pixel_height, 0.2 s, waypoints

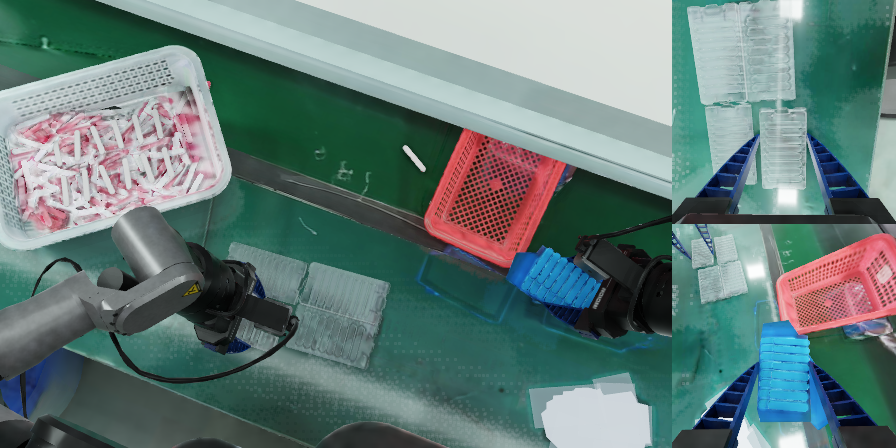R 321 1021 238, -49 81 31, 53 0 85, 71. L -128 1113 204, 30 95 -9, -30 0 -95, 68. Camera 1129, 0 95 30, 100 0 0

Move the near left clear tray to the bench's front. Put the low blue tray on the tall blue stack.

R586279094500506501486 L251321015500500500492
